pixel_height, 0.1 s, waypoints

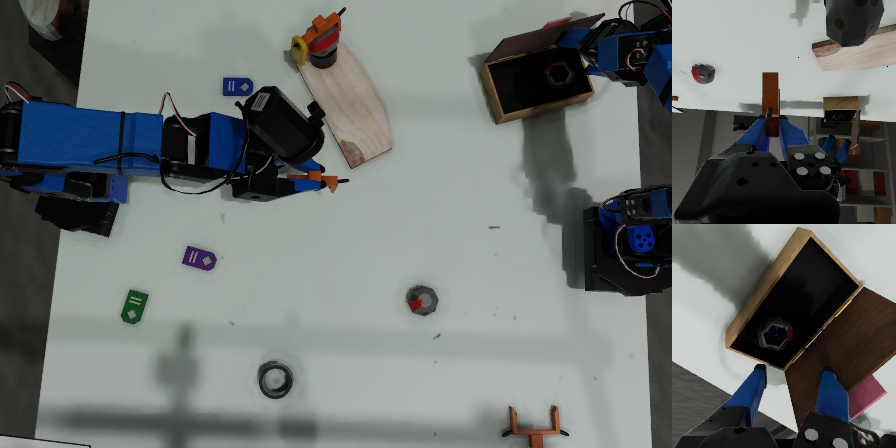R 298 629 304, -4 94 35, -79 -25 56, 43. L -26 598 160, 77 64 -1, -3 5 100, 11. Camera 722, 0 99 16, 100 0 0

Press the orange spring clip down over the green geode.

R583051093501500501501 L298159120500496497489
